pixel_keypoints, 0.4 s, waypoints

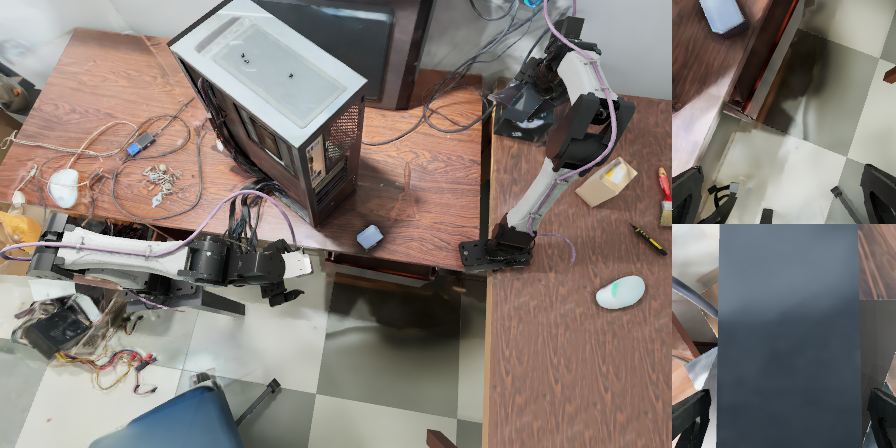R 599 -401 981, 34 -7 94, 74 63 -22, 88. L -98 120 801, 56 16 81, 23 91 -34, 89. Camera 959, -1 -32 -95

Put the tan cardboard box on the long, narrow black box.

R710278507683285508718316506 L422571500464609498456540502
